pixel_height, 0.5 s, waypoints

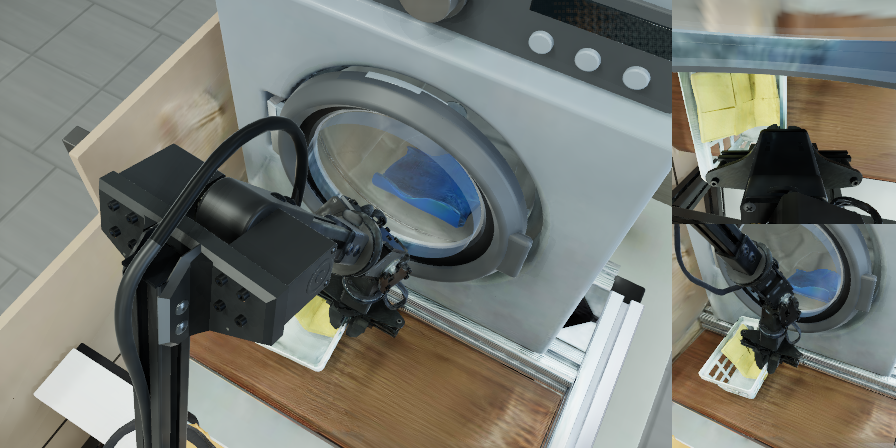R 13 633 299, -12 99 10, 87 15 -46, 7. Camera 715, 0 84 55, 100 0 0

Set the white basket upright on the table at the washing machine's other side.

R449389085498505500493
